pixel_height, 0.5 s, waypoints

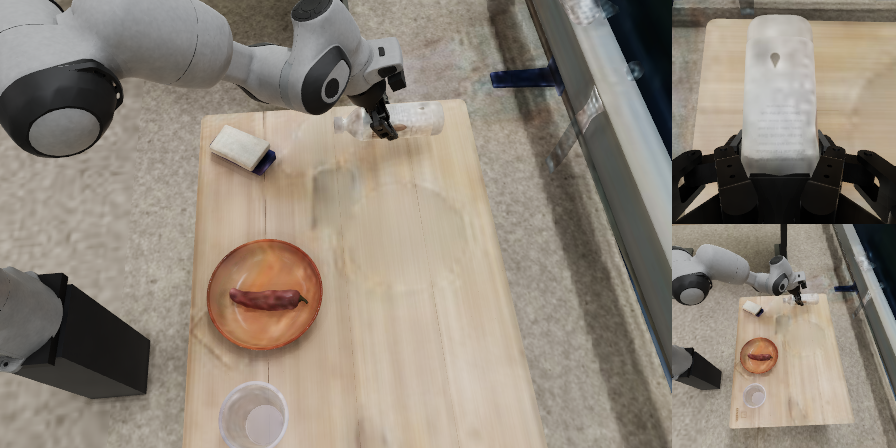R 100 847 655, 44 90 2, 8 -1 -100, 55. Camera 931, -1 89 45, 100 1 0

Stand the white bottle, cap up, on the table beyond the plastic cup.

R381179118452471538460
